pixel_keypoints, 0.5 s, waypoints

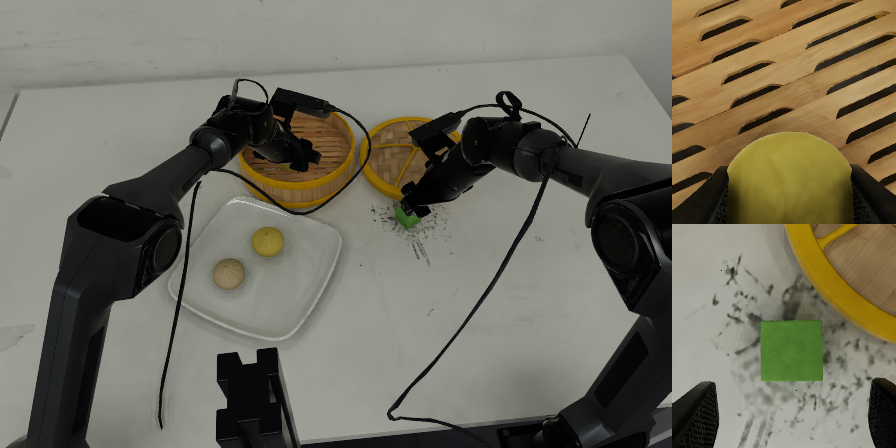R 143 -41 822, -24 29 93, 82 -46 35, 61. L -80 -123 914, 21 12 97, 92 32 -24, 45. Camera 721, 0 -59 -81

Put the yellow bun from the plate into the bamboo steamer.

R614421520565478518598448516 L435369509463394515453390503
